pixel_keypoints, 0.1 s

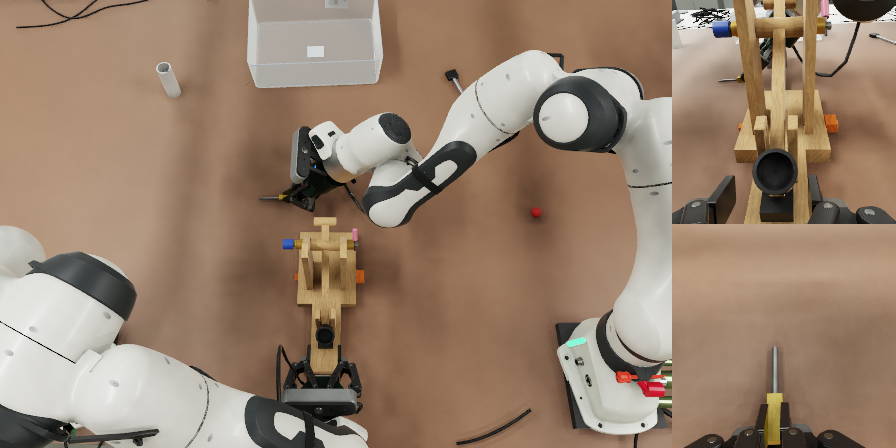R -109 -64 1287, -65 31 69, 2 -90 43, 12. L -22 244 1064, 2 -63 77, 100 1 -2, 55. Camera 1154, -1 -42 -91

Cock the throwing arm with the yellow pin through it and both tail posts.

R486430500453464502454453498 L486772500507690500470689500
